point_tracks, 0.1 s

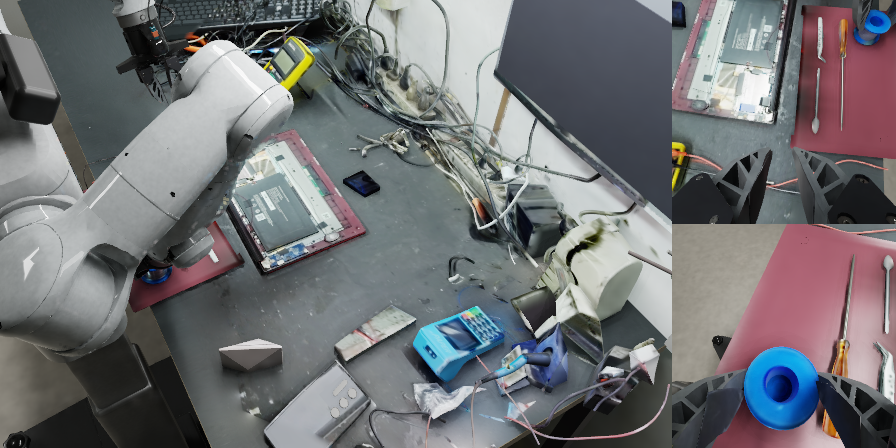R -343 68 1187, -41 21 89, 69 -56 45, 59. L -340 -257 1297, 24 83 50, -81 46 -37, 18. Camera 1001, 0 -63 -77
0: (164.2, 248.9, 1.081)
1: (135.7, 272.7, 1.169)
2: (170.5, 248.0, 1.205)
10: (147.6, 41.8, 1.237)
11: (162.0, 102.3, 1.290)
12: (178.8, 95.2, 1.304)

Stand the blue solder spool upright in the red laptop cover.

0: (163.6, 249.2, 1.082)
1: (131.1, 275.4, 1.167)
2: (174.6, 244.8, 1.211)
10: (147.6, 41.8, 1.237)
11: (161.9, 102.4, 1.290)
12: (178.9, 95.1, 1.304)
